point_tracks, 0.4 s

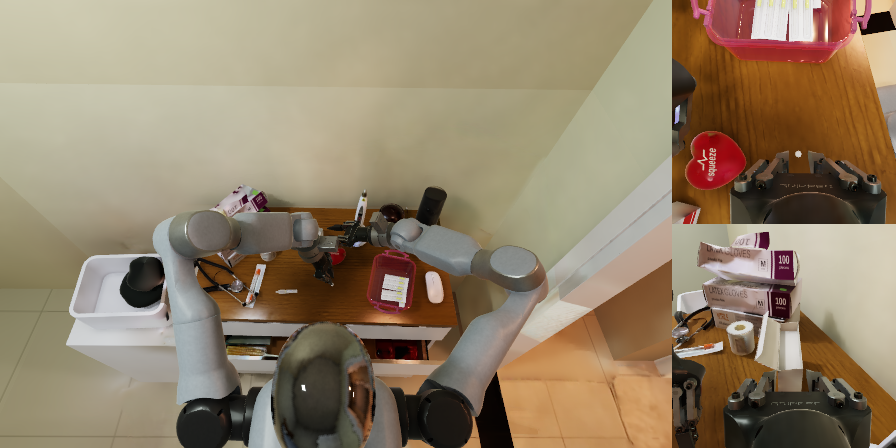R -29 30 1272, -82 -2 57, 38 -76 52, 36. L -14 188 1250, 29 58 76, -18 82 -55, 23. Camera 1179, 1 -56 -83
0: (357.5, 234.0, 1.203)
1: (324.3, 239.3, 1.257)
2: (330.8, 226.5, 1.286)
10: (320.3, 262.2, 1.158)
11: (330.7, 285.8, 1.238)
12: (333.1, 274.2, 1.262)

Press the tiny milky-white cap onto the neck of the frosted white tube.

0: (357.4, 234.1, 1.203)
1: (324.3, 239.3, 1.257)
2: (330.8, 226.5, 1.286)
10: (320.5, 263.6, 1.164)
11: (330.9, 286.9, 1.244)
12: (333.1, 275.6, 1.267)
